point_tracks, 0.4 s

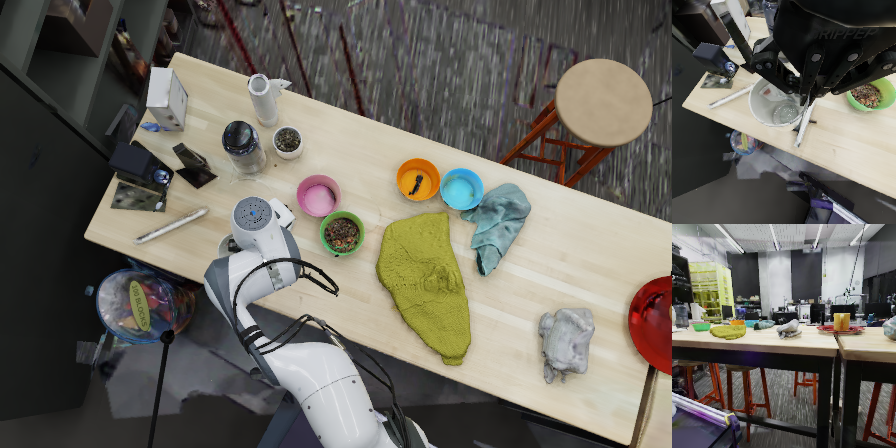R -186 70 1317, -11 26 96, 99 4 10, 7. Camera 1472, 0 -23 -97
0: (256.4, 241.7, 1.202)
1: (252.3, 253.2, 1.316)
2: (263.7, 253.6, 1.318)

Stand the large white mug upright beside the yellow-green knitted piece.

0: (321.4, 267.1, 1.189)
1: (313.9, 274.9, 1.305)
2: (322.5, 275.2, 1.306)
